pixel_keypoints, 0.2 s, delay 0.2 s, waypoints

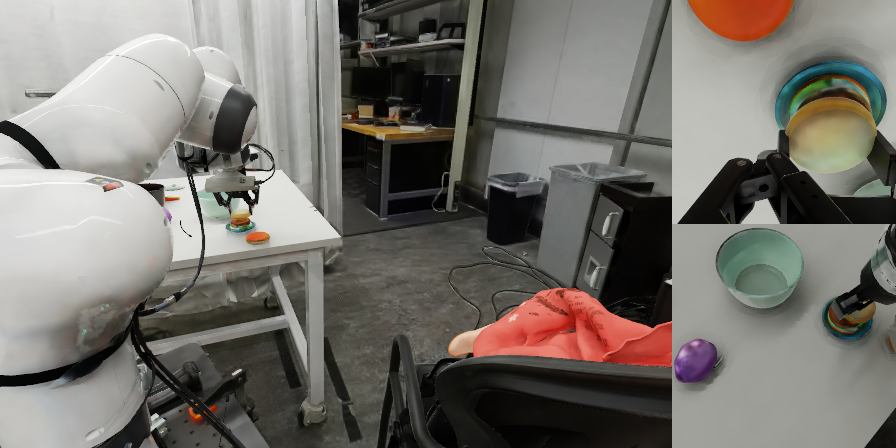R -302 -37 1195, 0 77 63, -100 4 -5, 58. Camera 465, 0 -93 -37

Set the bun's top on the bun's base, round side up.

R410437439427486443405487443
